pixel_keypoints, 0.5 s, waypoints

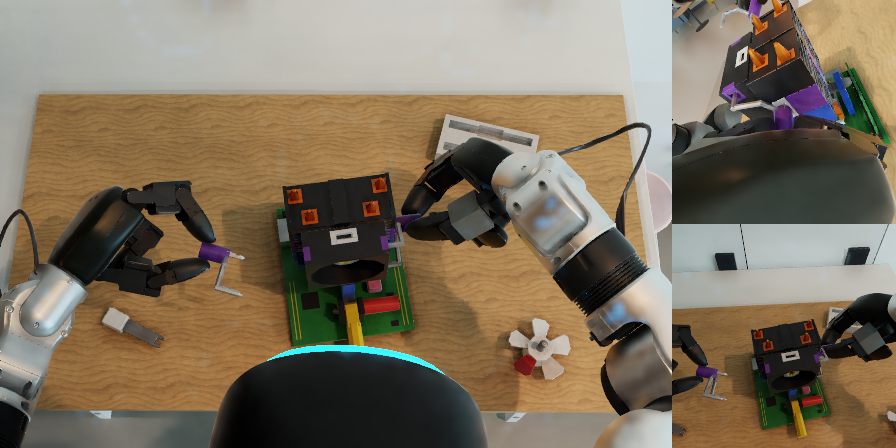R 74 1 811, -84 46 31, -4 -61 79, 13, tips -30 75 133, -27 95 125, -56 40 57. L -119 23 772, 89 24 38, 21 -97 11, 13, tips 0 73 129, 3 93 132, 43 42 57. Camera 859, -1 -38 -92

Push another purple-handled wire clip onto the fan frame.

R691411500578511507576492494i500500500m500500500 L246537548379520534379551531t500499500i500500500
